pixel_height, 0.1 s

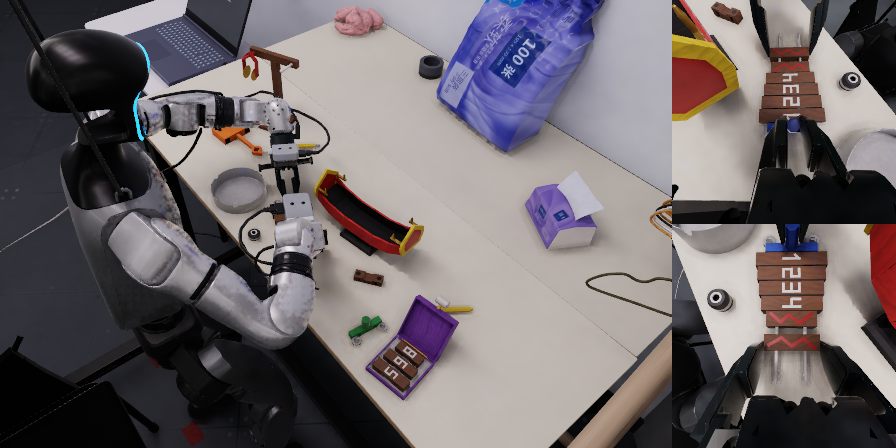R -69 837 684, -12 82 56, 98 0 21, 59. L -93 819 799, 13 73 -67, -98 0 -18, 14. Camera 851, 0 75 66, 100 0 0

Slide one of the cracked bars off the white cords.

R303258015499500501486 L290199030501499502486
